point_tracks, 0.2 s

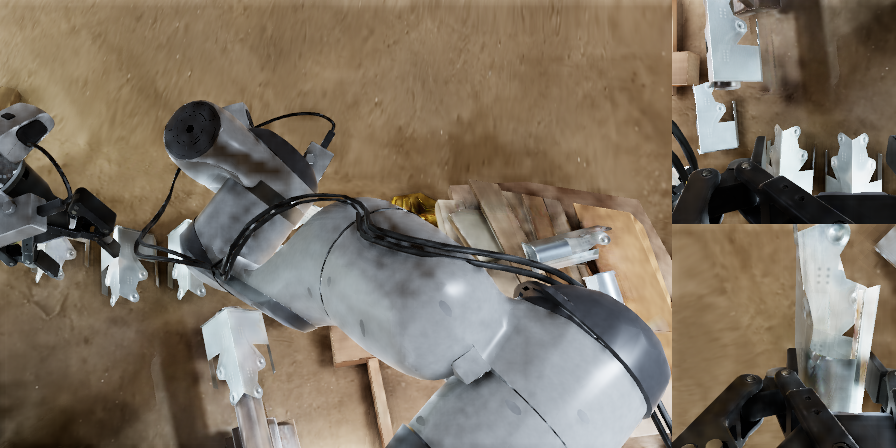R -101 -40 995, 16 18 97, -50 86 -8, 48. L -318 50 785, 34 60 72, -93 29 20, 87. Camera 975, 0 -43 -90
0: (251.9, 180.8, 0.879)
1: (284.5, 181.3, 0.998)
2: (263.0, 217.5, 0.992)
10: (20.5, 204.1, 0.699)
11: (52.1, 274.5, 0.796)
12: (123.8, 251.1, 0.775)

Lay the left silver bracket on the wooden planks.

0: (252.3, 180.0, 0.876)
1: (278.7, 191.3, 0.994)
2: (269.8, 206.2, 0.992)
10: (20.5, 204.0, 0.699)
11: (52.0, 274.5, 0.796)
12: (123.8, 251.1, 0.774)
